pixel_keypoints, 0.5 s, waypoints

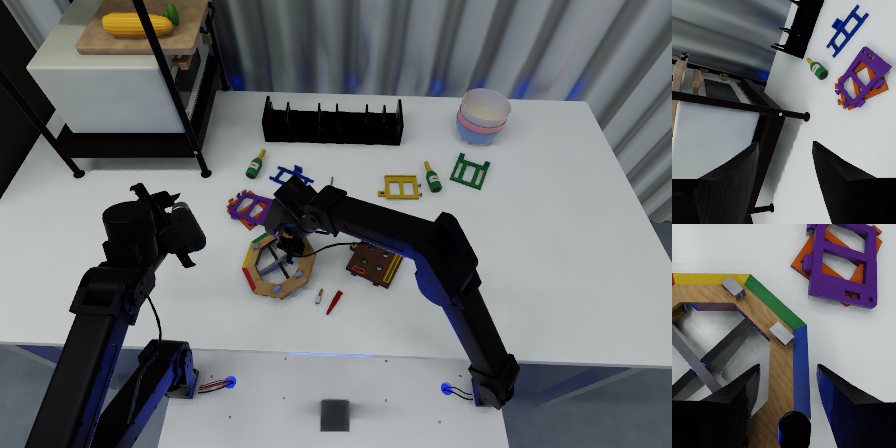R -112 23 941, -41 23 88, 26 -90 35, 44. L -294 -31 741, 4 -52 86, 32 82 48, 43. Camera 853, 1 -56 -83

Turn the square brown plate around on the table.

R500469470487519474496489476 L318528500355498502337452498
